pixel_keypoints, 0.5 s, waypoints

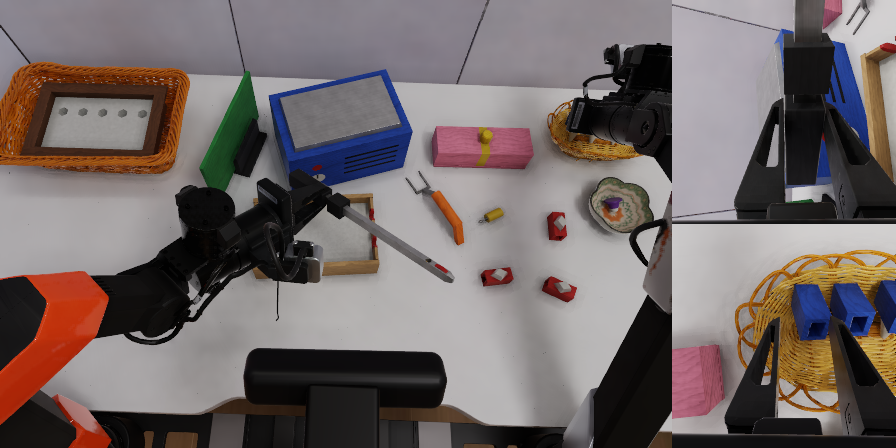R 412 -178 813, 7 -29 96, 99 13 -4, 29. L -21 -38 668, 73 -45 51, -1 75 67, 22. Camera 744, 2 -41 -91

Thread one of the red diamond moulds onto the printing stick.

R804351419744334431783341430 L406512511479459499478442521
